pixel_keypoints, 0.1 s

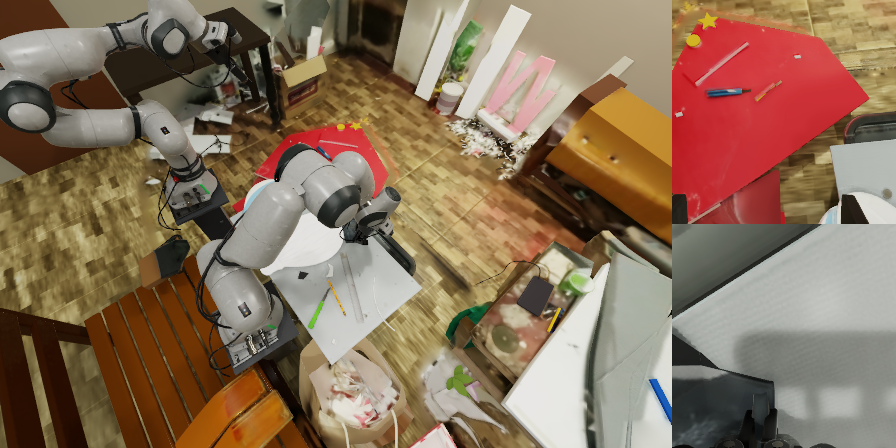R 89 72 1249, -32 51 80, 13 86 -50, 9. L -347 -560 1064, 42 23 88, 53 72 -44, 89. Camera 1131, 0 -50 -86

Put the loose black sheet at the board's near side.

R530502494519519492520524497 L388252501418298501407277501
